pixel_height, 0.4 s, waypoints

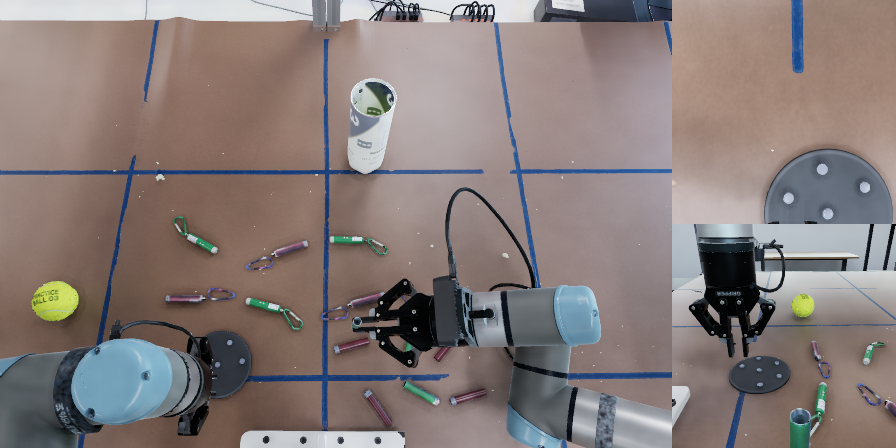R 45 692 92, -90 43 0, 0 -1 100, 11. L -200 743 5, 0 100 0, 0 0 100, 22. Camera 795, 1 94 35, 100 -1 0

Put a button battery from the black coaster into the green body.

R315308075460530478489 L207387051500500500501
